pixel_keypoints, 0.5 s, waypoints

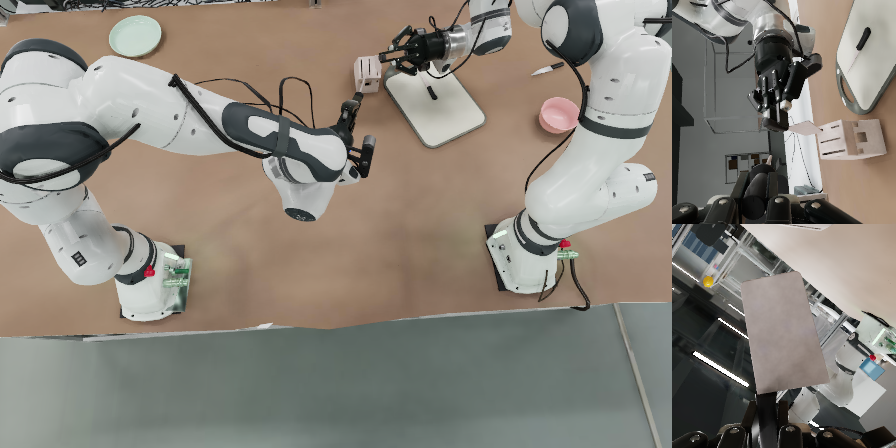R 136 -465 1062, -95 27 -14, 20 91 36, 17. L 50 -303 956, 36 -82 45, -5 47 88, 16. Camera 1078, 0 -33 -94

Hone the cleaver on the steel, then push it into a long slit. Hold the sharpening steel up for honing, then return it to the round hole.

R580237504539241513541252505 L503370500520324493521315507
